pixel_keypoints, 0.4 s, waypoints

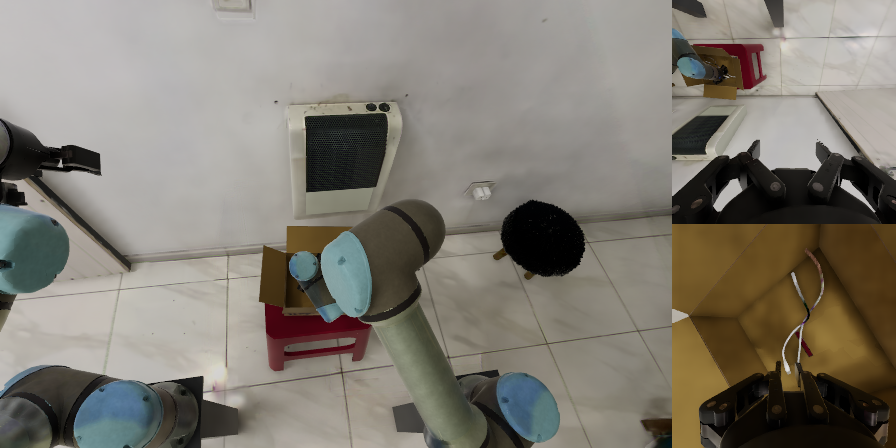R -79 173 1185, 1 22 98, -51 84 -18, 25. L -456 -93 590, -11 4 99, -99 6 -11, 88. Camera 1617, 8 -51 -86

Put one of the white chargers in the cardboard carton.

R480544377486546391477567384
